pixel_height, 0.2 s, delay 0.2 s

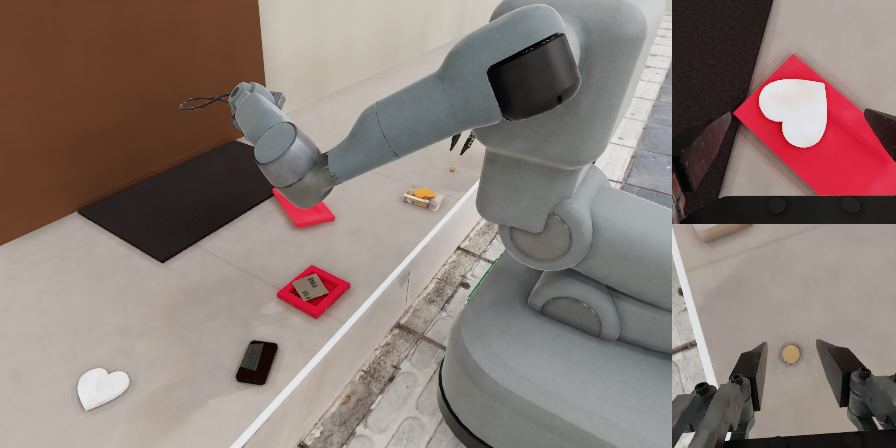R 385 611 1321, -44 84 -32, -59 0 81, 41. L -125 588 1124, 20 84 51, 93 0 -36, 100. Camera 686, 0 56 83, 100 0 0

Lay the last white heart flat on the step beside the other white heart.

R457150075500500500501 L294183056500498501501
